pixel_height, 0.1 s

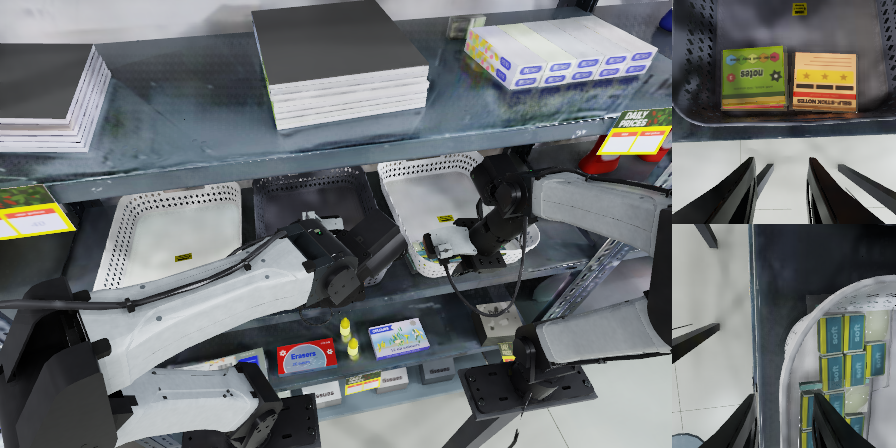R 229 603 434, -30 95 13, -20 -19 96, 34. L -20 537 352, -11 83 55, 99 3 16, 34. Camera 662, 0 74 67, 100 0 0

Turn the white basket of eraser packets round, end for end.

R453261071500502506501 L324282125500500500501
